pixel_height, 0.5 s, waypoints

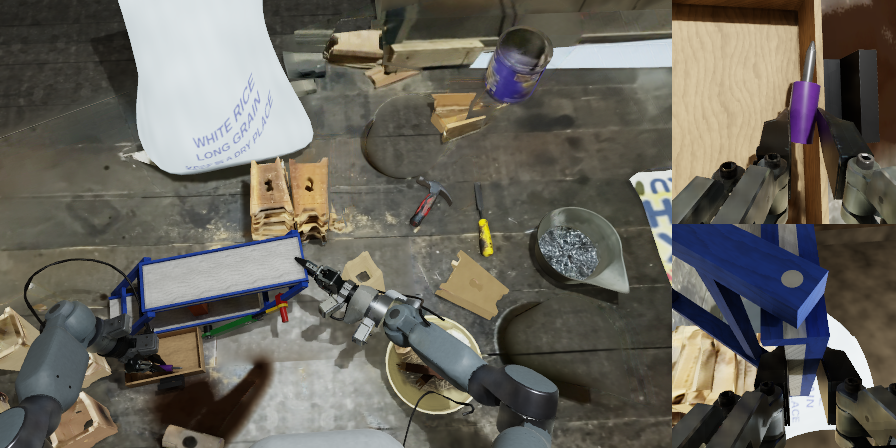R -81 1252 493, -84 -1 54, 1 -100 0, 16. L -427 1421 275, 43 89 -13, 16 -22 -96, 17. Camera 1494, 1 90 43, 100 -1 0

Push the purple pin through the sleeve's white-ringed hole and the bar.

R286260262500500500486 L183365103504447488486
